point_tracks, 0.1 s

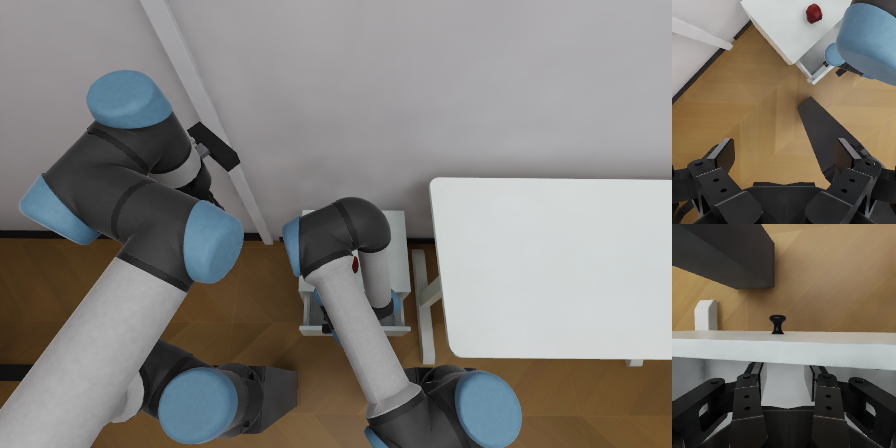R 41 368 1279, 26 55 80, -97 11 24, 34. L -235 -16 644, 0 43 90, 73 61 -29, 85. Camera 983, 1 -41 -91
0: (338.8, 311.7, 1.184)
1: (353.9, 322.5, 1.273)
2: (339.9, 323.1, 1.286)
10: (185.6, 180.4, 0.536)
11: (228.8, 232.7, 0.628)
12: (193.8, 198.9, 0.659)

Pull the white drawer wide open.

0: (338.8, 335.5, 1.149)
1: (354.2, 345.1, 1.238)
2: (339.8, 345.4, 1.250)
